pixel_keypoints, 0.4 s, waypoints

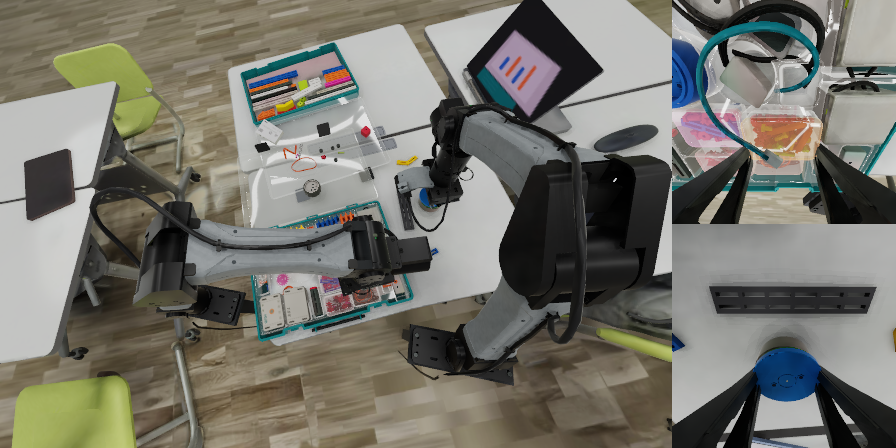R 244 -72 619, 10 37 92, -10 -92 38, 55. L 64 125 565, 9 37 93, 96 -27 2, 64. Camera 618, -10 -36 -93

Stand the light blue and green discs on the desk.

R608421519596470527593453502 L528566524536578518518584520
